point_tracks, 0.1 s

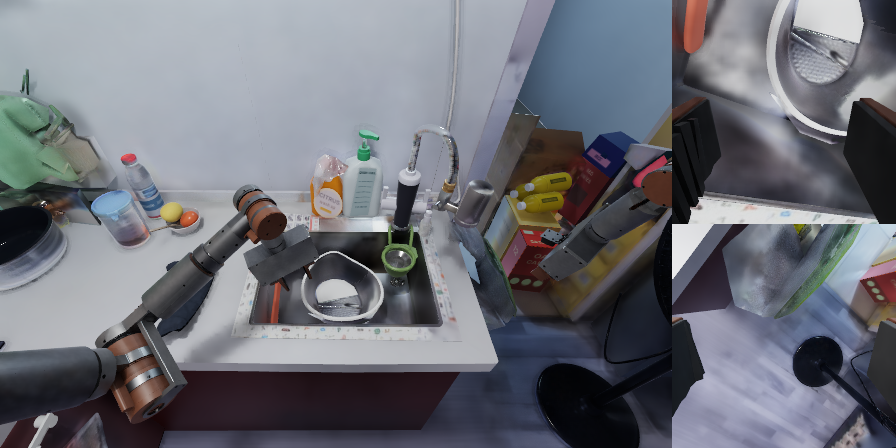R 462 83 688, 2 47 88, 78 -56 29, 72. L -97 134 787, 20 62 75, 88 -45 13, 53. Base. Camera 905, -1 -71 -70
0: (588.5, 238.5, 0.583)
1: (538.1, 275.8, 0.675)
2: (563.0, 250.3, 0.701)
10: (280.2, 251.3, 0.697)
11: (309.9, 271.6, 0.792)
12: (283.1, 285.7, 0.782)
base: (0.000, 0.000, 0.000)

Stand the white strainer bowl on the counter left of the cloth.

0: (588.6, 238.4, 0.583)
1: (538.2, 275.6, 0.675)
2: (563.1, 250.2, 0.701)
10: (282.9, 260.9, 0.726)
11: (310.4, 278.4, 0.824)
12: (285.7, 293.5, 0.811)
